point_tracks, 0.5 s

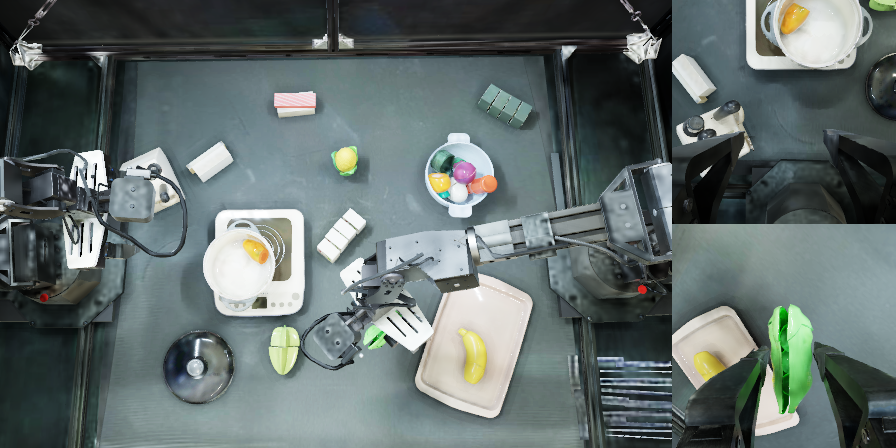R 74 159 867, 1 53 85, -64 -65 41, 33. L -288 -1 807, 35 20 92, 2 98 -22, 61. Camera 994, 0 -23 -97
0: (389.1, 294.9, 0.765)
1: (395.5, 340.1, 0.856)
2: (372.5, 315.3, 0.877)
10: (69.5, 204.0, 0.697)
11: (133.6, 251.1, 0.798)
12: (136.7, 195.9, 0.816)

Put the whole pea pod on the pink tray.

0: (431.1, 328.2, 0.778)
1: (439.0, 355.4, 0.878)
2: (427.0, 350.1, 0.885)
10: (69.5, 204.1, 0.698)
11: (133.5, 251.1, 0.799)
12: (136.7, 196.0, 0.816)
